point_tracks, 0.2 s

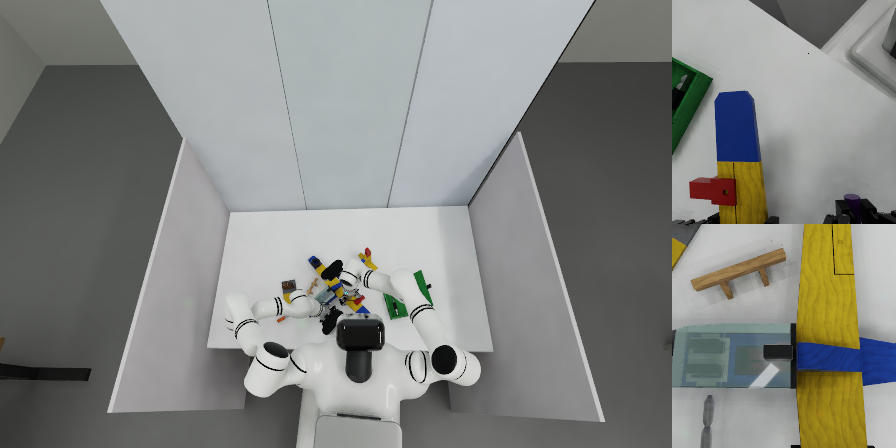R 55 313 1472, 3 46 89, 75 -59 28, 48. L -9 386 1444, 33 39 86, -69 72 -6, 13. Camera 1522, -2 -46 -89
0: (349.3, 290.4, 1.366)
1: (343.0, 304.0, 1.463)
2: (355.1, 293.4, 1.482)
10: (323.2, 313.1, 1.341)
11: (331.1, 320.9, 1.443)
12: (336.6, 315.1, 1.445)

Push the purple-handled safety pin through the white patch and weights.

0: (349.3, 290.4, 1.366)
1: (347.0, 300.5, 1.469)
2: (351.2, 296.8, 1.476)
10: (323.0, 312.8, 1.341)
11: (331.4, 320.0, 1.444)
12: (335.9, 315.2, 1.446)
